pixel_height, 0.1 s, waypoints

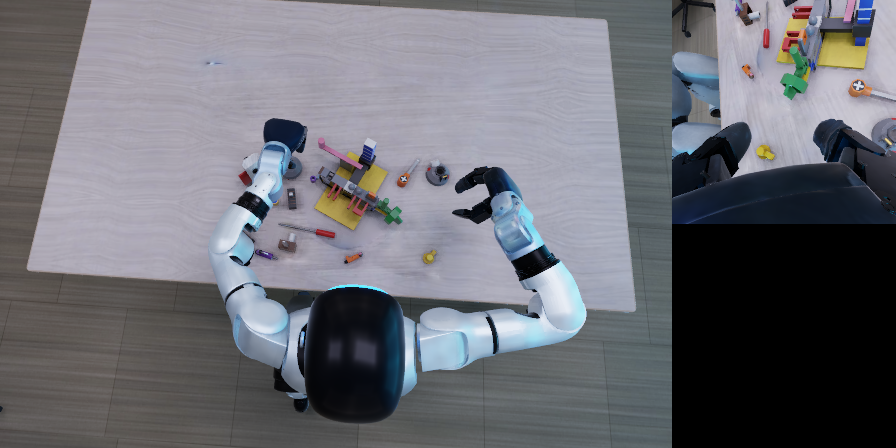R 256 807 239, -68 73 -7, 23 30 92, 49, tips -20 60 129, -19 118 127, -51 51 53. L -95 887 372, 4 100 -8, 37 6 93, 29, tips 3 64 127, 4 100 132, 43 43 56. Camera 996, 0 97 23, 100 0 0

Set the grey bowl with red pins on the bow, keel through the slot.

R461199189501502497507t500502500i500499500m500500500 L289156099506485505507t500500500i500499500
